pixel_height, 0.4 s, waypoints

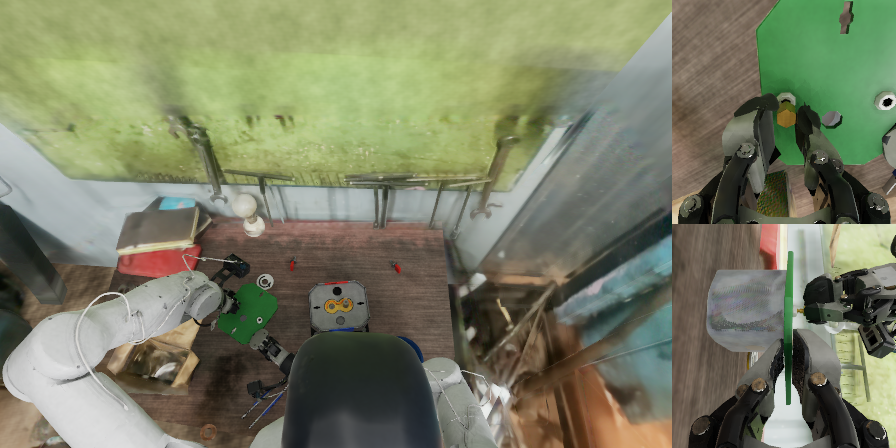R -201 1133 261, -81 3 59, -3 -100 2, 6. L -270 1103 349, 15 96 23, 84 0 -54, 13. Camera 1211, 2 87 49, 100 -2 0

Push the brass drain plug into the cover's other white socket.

R255337079500500500494 L233304102500500500487
